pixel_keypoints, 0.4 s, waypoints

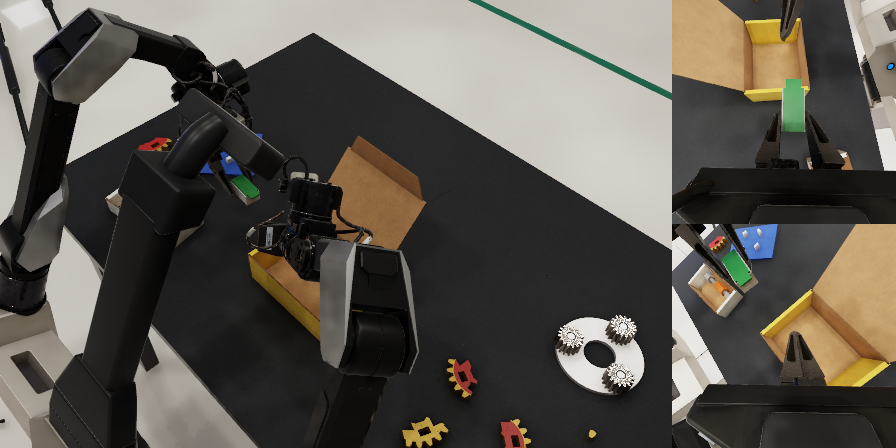R -71 17 1070, -17 -12 98, 98 7 18, 0. L -163 -67 1132, 46 88 10, -79 46 -41, 27. Camera 964, 0 -65 -76

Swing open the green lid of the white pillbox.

R454526517432493507443490508 L373350500402446505412439495
